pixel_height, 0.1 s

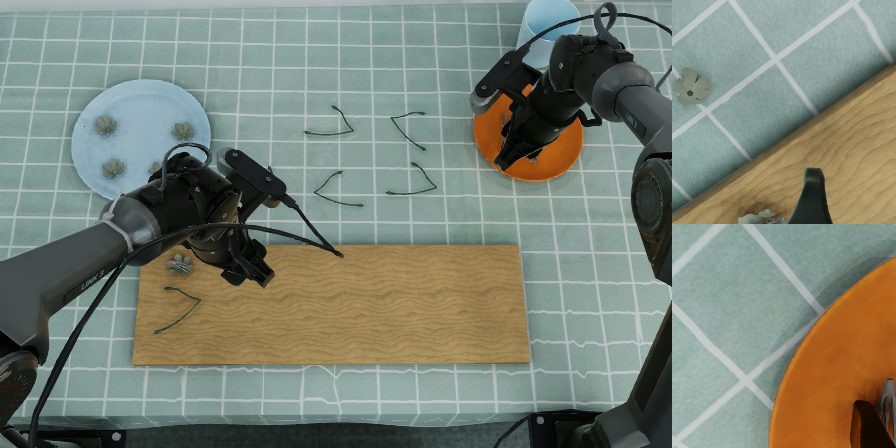R 257 831 412, -10 99 9, 66 -1 75, 14. L -113 793 242, 2 100 5, 78 2 -62, 44. Camera 847, 2 94 34, 100 -2 0

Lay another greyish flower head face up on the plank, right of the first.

R515144016500500500501 L228245068504524511501
